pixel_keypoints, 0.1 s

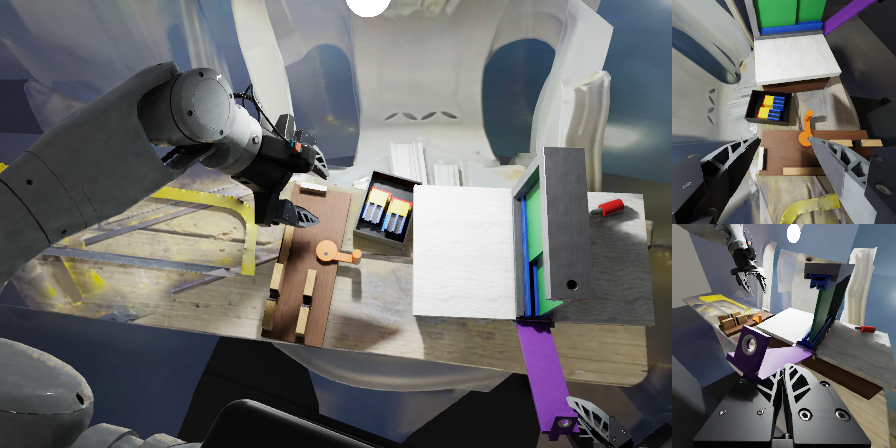R 285 227 827, -48 -61 63, 85 -51 16, 0. L -26 -38 917, 56 34 75, -19 94 -28, 60. Camera 992, 0 -29 -96

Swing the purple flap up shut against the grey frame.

R803864492726747484738735484 L424404500475497501487420499
